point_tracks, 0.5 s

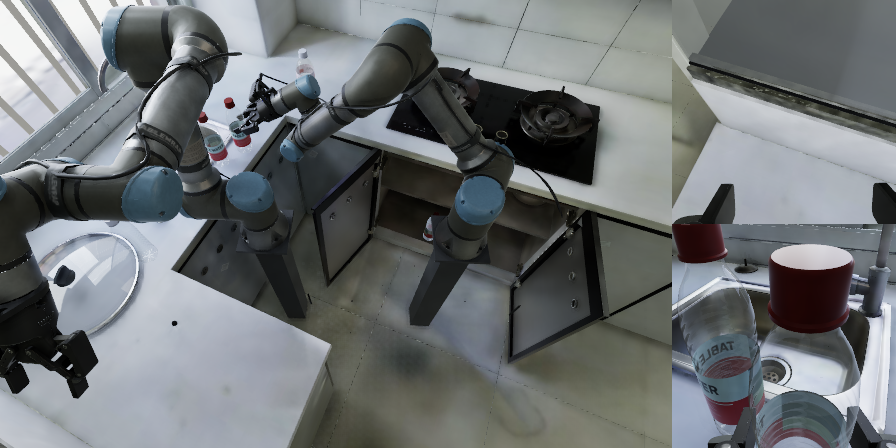R -341 -347 1247, -86 24 45, 3 -85 52, 62. L -409 240 515, -1 92 40, -100 -4 7, 87. Camera 1723, -4 -52 -85
0: (264.9, 111.3, 1.193)
1: (236.2, 132.9, 1.225)
2: (240.2, 116.3, 1.268)
10: (23.4, 324.0, 0.467)
11: (16.9, 388.3, 0.518)
12: (87.0, 393.8, 0.511)

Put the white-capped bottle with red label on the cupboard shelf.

0: (267.7, 111.1, 1.191)
1: (238.2, 135.4, 1.217)
2: (243.5, 113.6, 1.273)
10: (23.4, 323.9, 0.466)
11: (16.8, 388.3, 0.518)
12: (87.0, 393.8, 0.511)
